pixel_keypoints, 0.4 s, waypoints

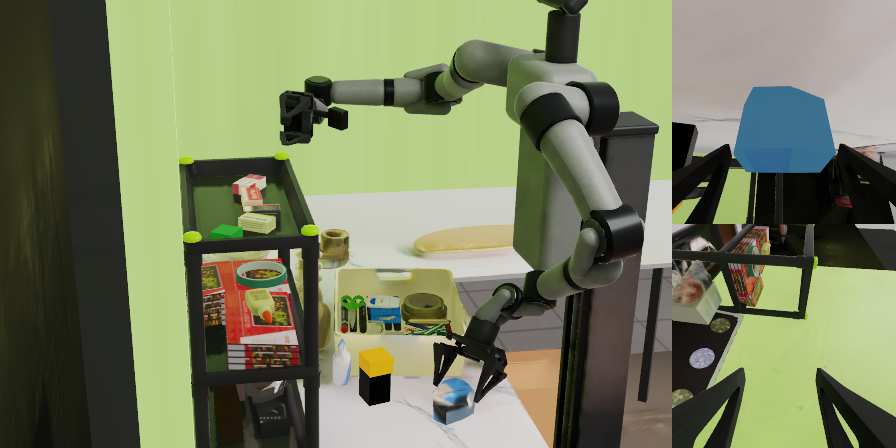R -103 -198 2138, -26 45 -86, 2 -88 -47, 58. L 224 303 1897, -42 89 -17, 76 24 -61, 87. Camera 1003, 0 -94 -35

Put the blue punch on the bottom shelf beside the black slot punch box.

R467329500451387501451331499 L643664500635762505601742495
